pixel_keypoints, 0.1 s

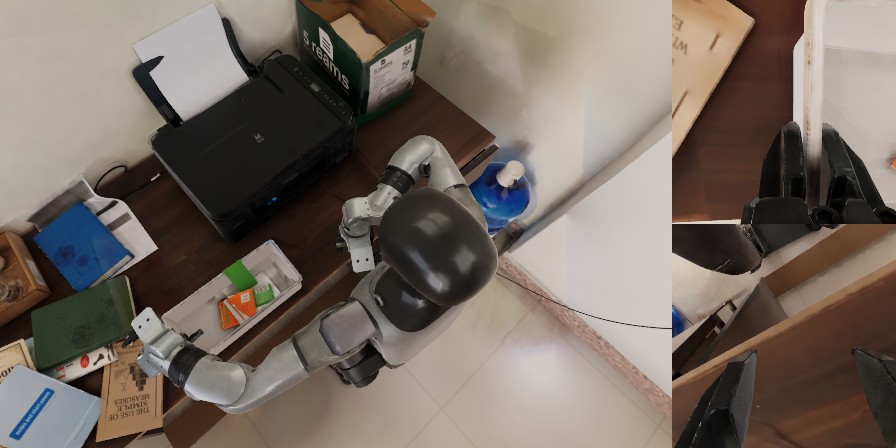R 42 58 890, 1 43 90, -98 18 -8, 56. L -336 255 816, -13 10 99, 74 -66 17, 7. Camera 896, 0 -42 -91

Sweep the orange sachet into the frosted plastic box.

R519504500535531500501540500 L327692491346667491339677492
